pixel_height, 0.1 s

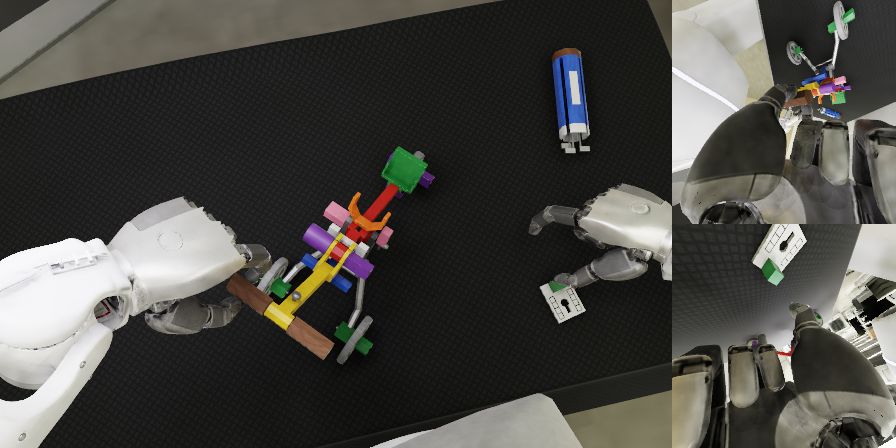R 301 872 190, -46 87 -15, 40 5 -92, 62, tips -51 -62 199, -49 -136 200, -20 -77 100, 0 -78 94, 18 -84 82. L -95 662 104, 27 96 -8, 50 -7 87, 16, tips -41 84 191, -41 109 192, -22 77 101, -3 78 96, 16 84 85. Camera 940, 0 97 26, 100 0 0

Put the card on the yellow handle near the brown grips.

R571273048500508502502t500500500i500501500r500500500l500500500 L244291277500500500484t500500500i500500500r500500500
